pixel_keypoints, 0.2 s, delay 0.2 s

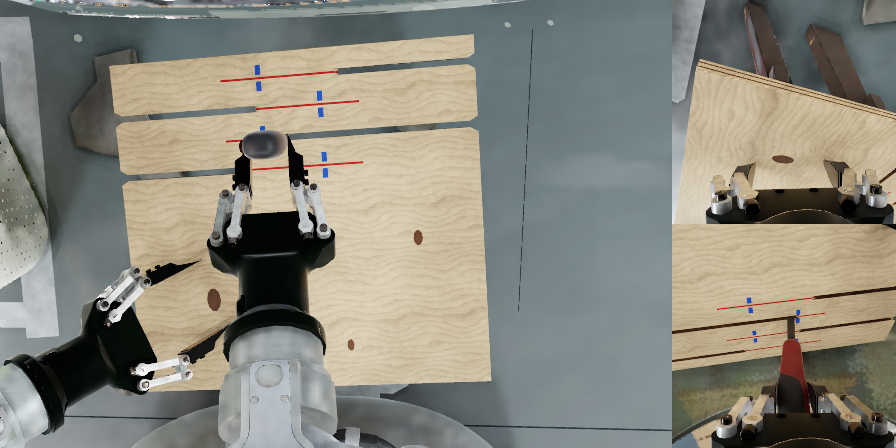R -54 -63 654, -7 -79 61, -100 7 -2, 29. L -123 69 770, 67 -37 64, -43 -90 -7, 66. Camera 954, -12 14 -98

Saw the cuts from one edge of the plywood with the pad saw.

R434585400445384411418387412 L264702519348559522386670520
